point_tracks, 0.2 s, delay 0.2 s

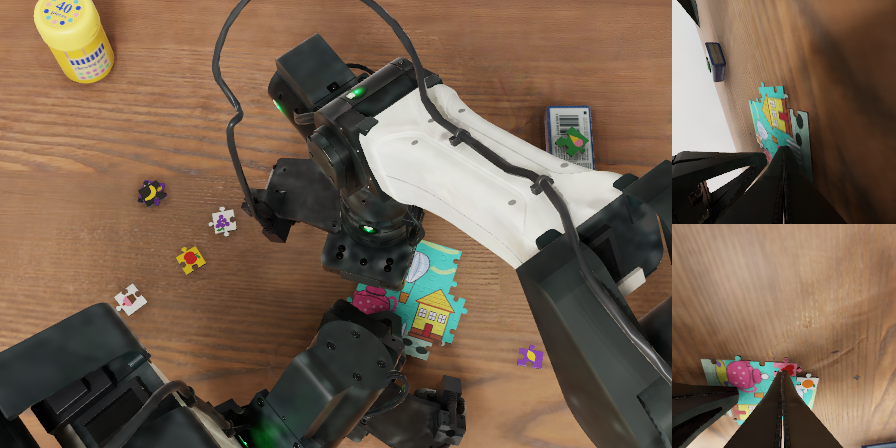R 34 27 891, 2 38 92, 28 -89 36, 0. L 44 84 875, 45 -41 80, -28 78 56, 0. Camera 850, -5 -40 -92
0: (378.1, 197.8, 0.780)
1: (372.3, 265.7, 0.888)
2: (378.6, 244.6, 0.895)
10: (324.0, 402.2, 0.780)
11: (385.4, 333.0, 0.881)
12: (392.8, 315.6, 0.870)

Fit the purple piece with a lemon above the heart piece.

0: (402.0, 191.1, 0.746)
1: (386.4, 256.7, 0.855)
2: (397.9, 236.7, 0.861)
10: (313.1, 416.4, 0.790)
11: (370.7, 357.2, 0.897)
12: (379.1, 339.6, 0.887)
